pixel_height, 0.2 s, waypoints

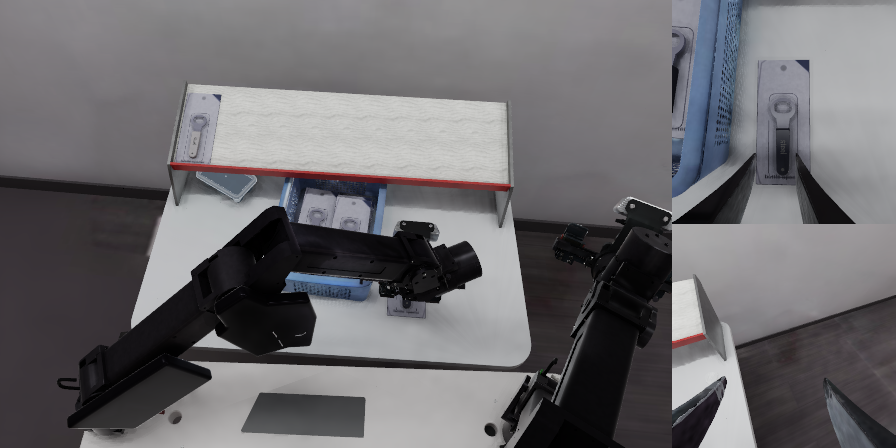R 431 738 452, 39 52 76, 89 1 -46, 88. L 132 892 469, 2 88 47, 100 2 -9, 35. Camera 943, 1 83 55, 100 -1 0

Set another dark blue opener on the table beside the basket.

R612247205500500500500 L395261091500503500501
